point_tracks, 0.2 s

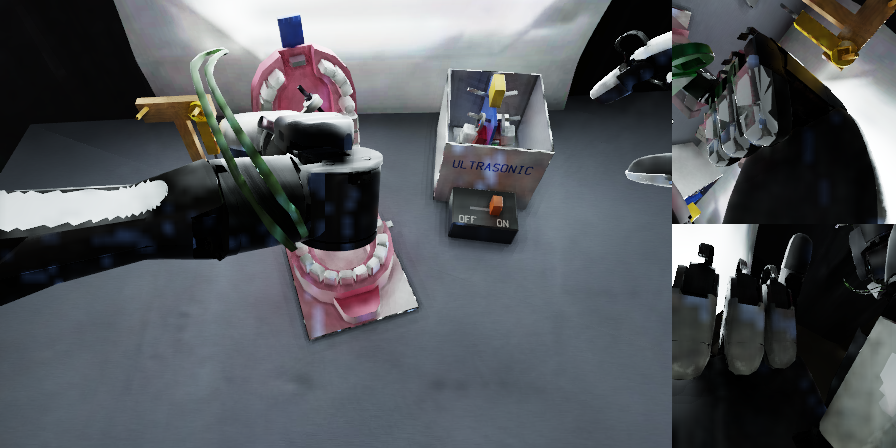R 247 -82 354, -85 41 33, 47 88 11, 54, tips 37 112 71, 39 34 79, 25 72 4, 39 72 -9, 54 69 -26. L -52 -20 514, 43 32 84, -48 -71 51, 14, tips 32 -89 67, 31 -50 67, 17 -69 6, 32 -69 -7, 46 -70 -20. Camera 485, -5 -59 -81
0: (801.8, 49.3, 0.314)
1: (611.5, 87.5, 0.350)
2: (645.7, 166.3, 0.358)
3: (0.037, 0.112, 0.071)
4: (0.039, 0.034, 0.079)
5: (0.025, 0.072, 0.004)
6: (0.039, 0.072, -0.009)
7: (0.054, 0.069, -0.026)
10: (231.9, 164.0, 0.413)
11: (288.2, 198.0, 0.523)
12: (300.0, 217.4, 0.505)
13: (0.032, -0.089, 0.067)
14: (0.031, -0.050, 0.067)
15: (0.017, -0.069, 0.006)
16: (0.032, -0.069, -0.007)
17: (0.046, -0.070, -0.020)

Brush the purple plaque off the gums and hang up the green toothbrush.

0: (801.7, 49.4, 0.314)
1: (610.2, 84.6, 0.350)
2: (646.8, 169.0, 0.358)
3: (0.038, 0.111, 0.071)
10: (248.6, 161.7, 0.415)
11: (304.5, 199.4, 0.521)
12: (311.5, 210.7, 0.511)
13: (0.031, -0.089, 0.067)
